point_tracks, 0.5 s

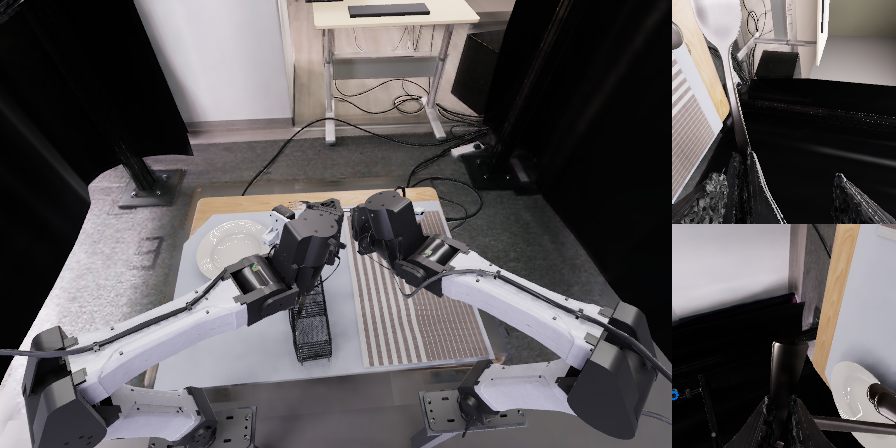R 42 -23 718, -35 -38 85, 5 90 43, 10. L -7 -19 657, 26 -53 80, 9 -82 -57, 53. Camera 815, -1 -63 -78
0: (382.2, 236.4, 0.616)
1: (355.6, 206.6, 0.712)
2: (355.9, 219.3, 0.724)
10: (312.8, 251.1, 0.560)
11: (334.1, 198.2, 0.636)
12: (330.9, 229.3, 0.678)

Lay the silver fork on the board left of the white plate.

0: (383.6, 231.6, 0.584)
1: (360.0, 191.3, 0.669)
2: (359.3, 199.8, 0.681)
10: (321.4, 246.2, 0.550)
11: (329.0, 189.0, 0.624)
12: (327.7, 221.0, 0.668)
